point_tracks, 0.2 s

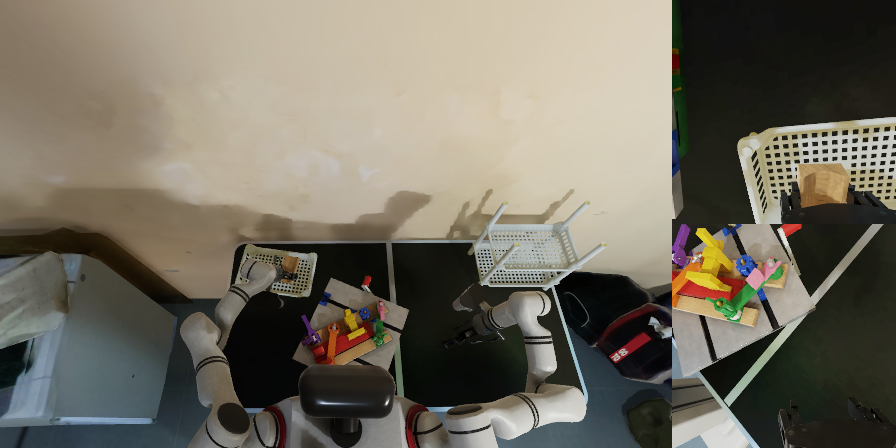R 357 348 1158, -33 48 81, 70 -45 56, 62. L -178 182 1351, 13 16 98, -97 -20 16, 52. Camera 1329, 0 -50 -87
0: (476.9, 326.9, 1.060)
1: (444.9, 345.4, 1.135)
2: (459.0, 329.1, 1.180)
10: (276.8, 273.7, 1.234)
11: (277.0, 272.4, 1.357)
12: (296.0, 276.9, 1.345)

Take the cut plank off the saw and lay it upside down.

0: (477.0, 326.9, 1.060)
1: (444.9, 345.6, 1.135)
2: (459.1, 329.0, 1.181)
10: (279.5, 274.0, 1.244)
11: (282.7, 274.6, 1.363)
12: (290.9, 275.9, 1.360)
